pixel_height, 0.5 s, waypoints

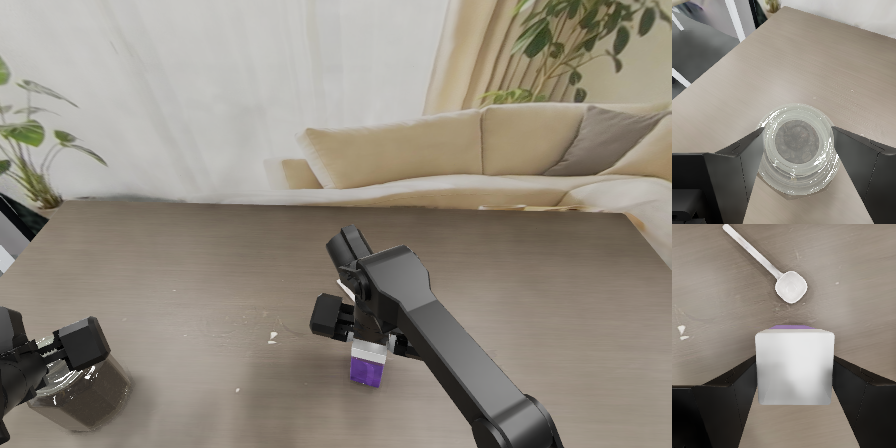R 68 565 299, 5 98 21, 97 0 -25, 54. L -419 512 240, -37 71 60, 85 0 52, 57. Camera 686, 1 70 72, 100 -2 0

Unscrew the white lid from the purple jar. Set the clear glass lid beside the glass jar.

R371335138500500500490 L053351175500504500489
